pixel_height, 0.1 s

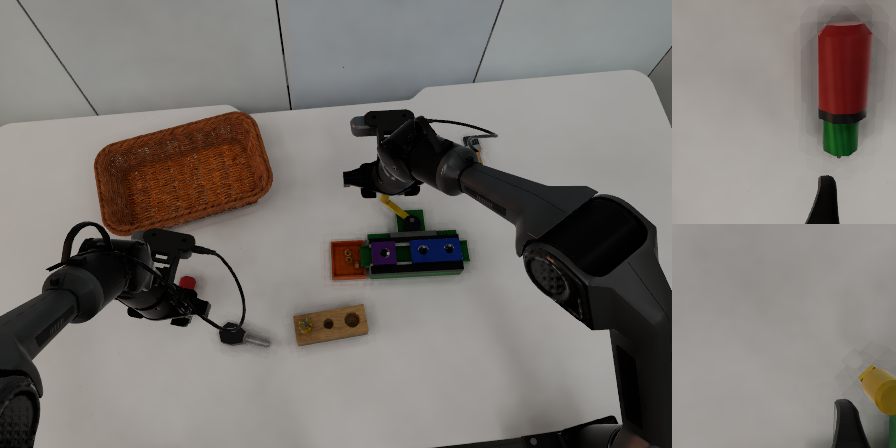R 82 758 379, -2 98 21, 100 0 6, 39. L -252 779 175, 0 100 -2, 98 0 -19, 40. Camera 846, 0 92 38, 100 0 0

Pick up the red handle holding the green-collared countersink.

R385188089500500500501 L174311039502500500501
